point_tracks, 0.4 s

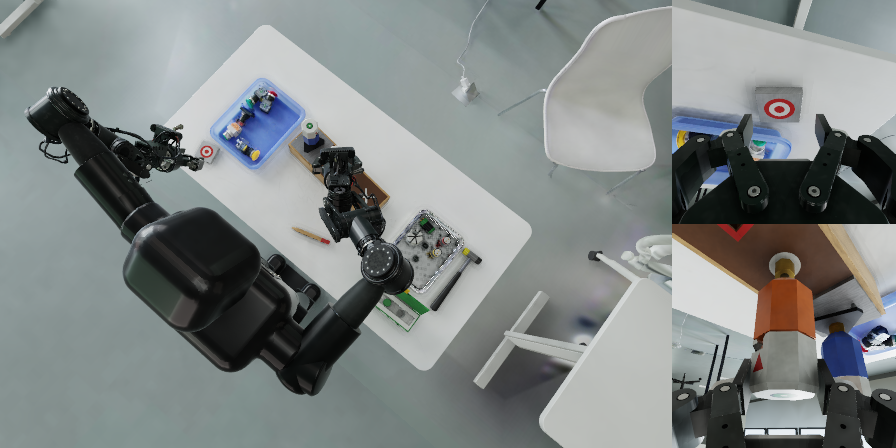R 1 -200 1181, -3 -54 84, -100 4 -1, 49. L -463 -219 1302, 19 -21 96, -90 -43 8, 66. Camera 1316, 0 -18 -98
0: (337.6, 173.5, 1.080)
1: (348.1, 155.0, 1.181)
2: (324.5, 156.0, 1.180)
10: (170.8, 158.2, 1.187)
11: (180.9, 150.5, 1.306)
12: (204.0, 161.6, 1.299)

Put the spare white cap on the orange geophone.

0: (338.0, 173.9, 1.083)
1: (341.1, 155.7, 1.184)
2: (332.3, 156.0, 1.183)
10: (170.8, 158.2, 1.187)
11: (180.9, 150.5, 1.306)
12: (204.1, 161.6, 1.299)
